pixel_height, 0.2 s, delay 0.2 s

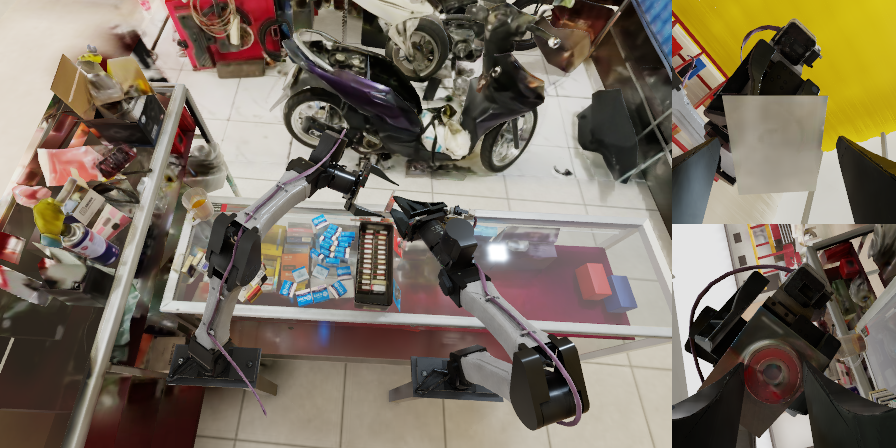R 162 750 456, -41 15 90, -12 97 -21, 40. L 134 744 470, 92 35 -19, 37 -58 73, 81. Camera 1003, 1 88 47, 100 -1 0

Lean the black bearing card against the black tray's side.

R397205252500500500460 L378196258500499501499
